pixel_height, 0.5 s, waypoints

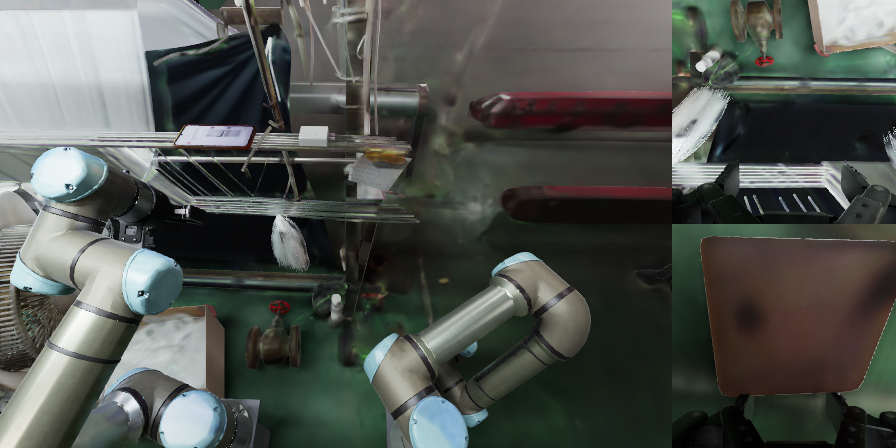R 381 1325 355, -2 100 7, -11 -7 99, 65. L -365 543 462, 0 88 48, -100 -3 4, 88. Camera 1341, -2 77 63, 100 2 0

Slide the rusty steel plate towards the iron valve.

R432368016500517503501
